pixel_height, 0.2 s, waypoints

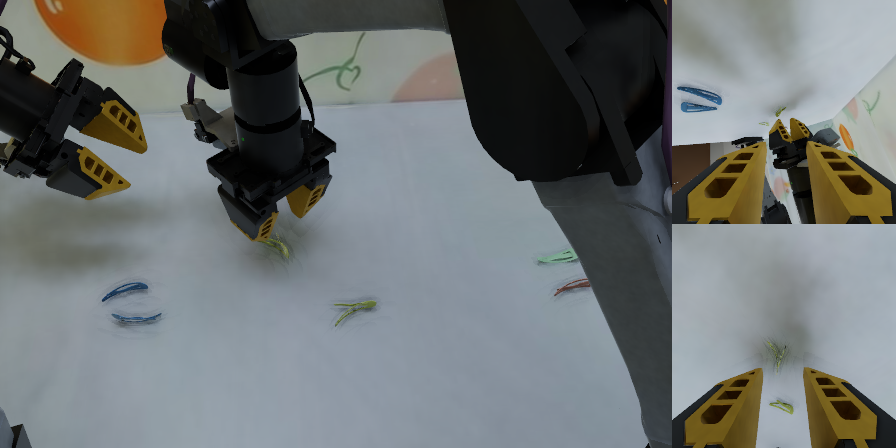R -56 489 433, 1 100 -2, 74 0 67, 36. L -199 434 451, 73 69 0, 24 -25 94, 35. Camera 530, 0 76 65, 100 0 0

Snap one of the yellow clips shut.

R275227028500499501501 L125163097499499501501
